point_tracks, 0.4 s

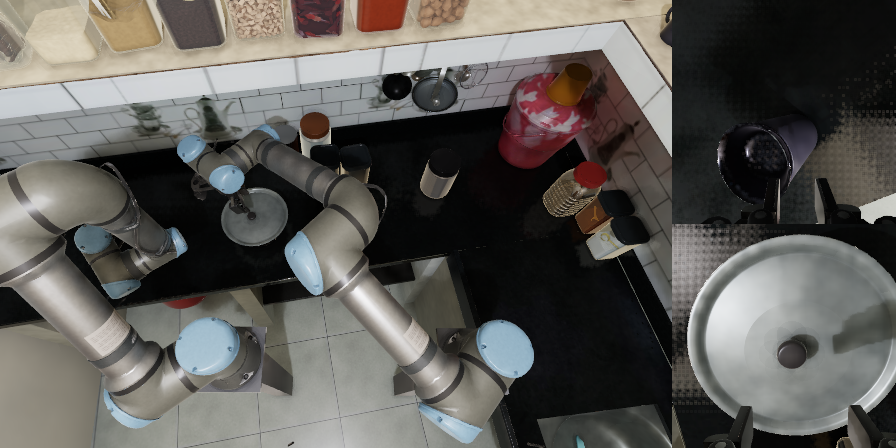R -301 -73 1242, 24 41 88, -15 -88 45, 66. L -717 113 1177, -38 25 89, 81 55 19, 26. Camera 1276, 0 -46 -89
0: (228.3, 184.2, 1.136)
1: (246.8, 213.2, 1.222)
2: (245.7, 191.4, 1.261)
10: (103.8, 252.8, 1.070)
11: (117.4, 263.5, 1.182)
12: (103.9, 255.8, 1.173)

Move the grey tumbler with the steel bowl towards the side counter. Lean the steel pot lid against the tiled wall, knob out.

0: (225.6, 185.0, 1.148)
1: (243.9, 213.6, 1.234)
2: (242.5, 192.2, 1.273)
10: (103.7, 252.3, 1.070)
11: (117.3, 263.1, 1.182)
12: (103.8, 255.4, 1.173)
